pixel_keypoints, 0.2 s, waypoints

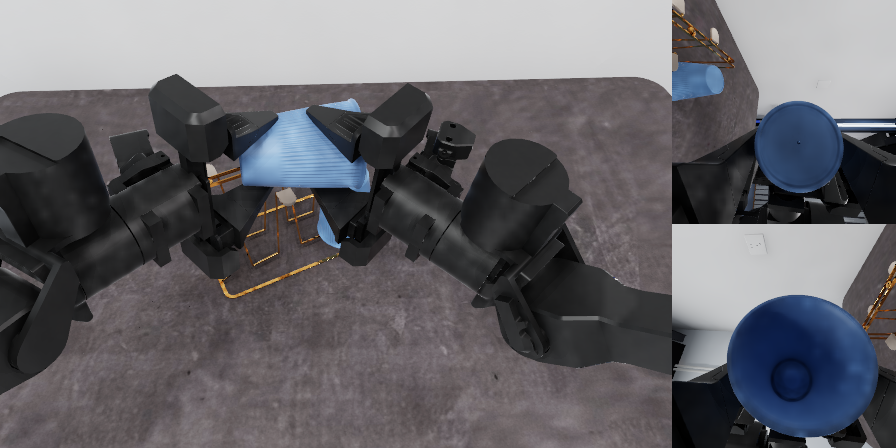R -18 -71 471, -78 -55 31, -10 59 80, 71. L -63 -64 465, 68 -50 53, 8 -67 -74, 62. Camera 623, 0 -66 -76

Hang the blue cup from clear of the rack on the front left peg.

R588491500483339514478426488 L316493500430352514432434487
